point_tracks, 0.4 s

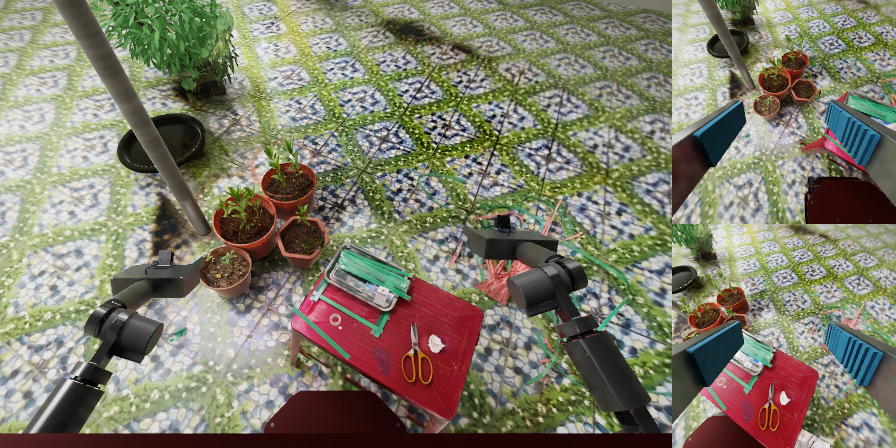R 366 18 794, 0 -20 98, 100 3 1, 74. L -384 98 805, -2 -19 98, 100 0 3, 74. Base. Camera 1187, 0 -59 -81
0: (509.3, 244.2, 0.676)
1: (464.6, 230.7, 0.793)
2: (502.3, 231.9, 0.794)
10: (158.9, 280.1, 0.688)
11: (202.5, 262.7, 0.807)
12: (164.7, 262.8, 0.804)
base: (0.000, 0.000, 0.000)

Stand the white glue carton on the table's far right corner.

10: (158.9, 280.1, 0.688)
11: (202.4, 262.8, 0.807)
12: (164.6, 262.8, 0.804)
base: (0.019, -0.006, 0.021)
